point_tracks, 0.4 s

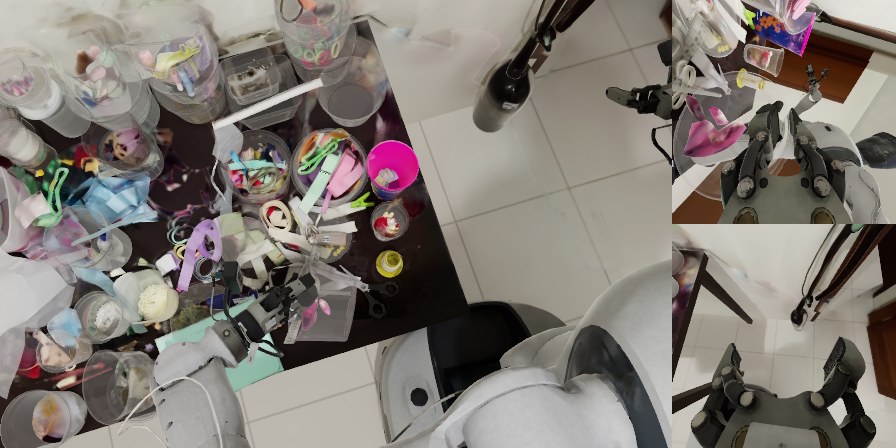R 553 -268 905, -29 -61 73, 93 -37 6, 121. L -50 103 865, 76 -54 37, 3 -53 -85, 7. Camera 1029, 0 -21 -98
0: (690.6, 106.7, 0.816)
1: (602.6, 91.7, 0.900)
2: (670.6, 64.9, 0.909)
10: (251.7, 324.7, 0.821)
11: (307.4, 279.1, 0.853)
12: (307.7, 285.6, 0.876)

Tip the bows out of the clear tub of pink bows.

10: (274.0, 338.0, 0.820)
11: (328.9, 293.0, 0.857)
12: (328.6, 297.6, 0.874)
